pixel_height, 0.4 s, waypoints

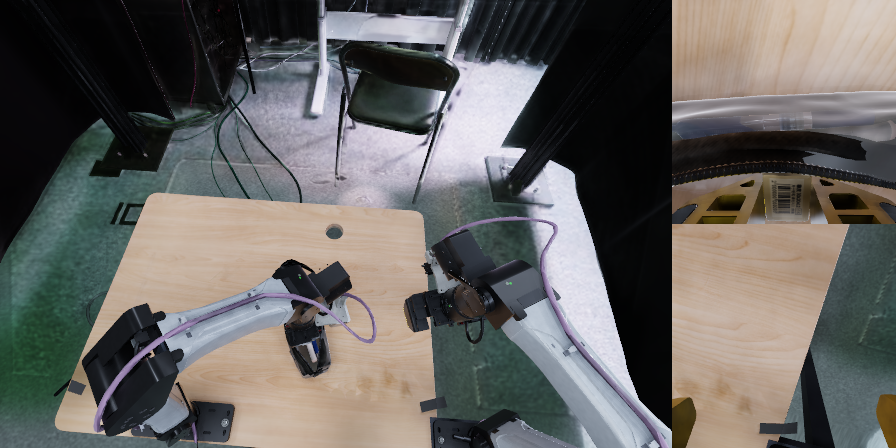R 215 661 183, -7 99 15, 98 4 22, 93. L -58 772 175, -2 100 -1, 27 0 -96, 20. Camera 828, 2 87 50, 100 -2 0

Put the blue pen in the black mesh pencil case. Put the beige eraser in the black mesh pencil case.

R438311166500500500501 L304327048501500498480
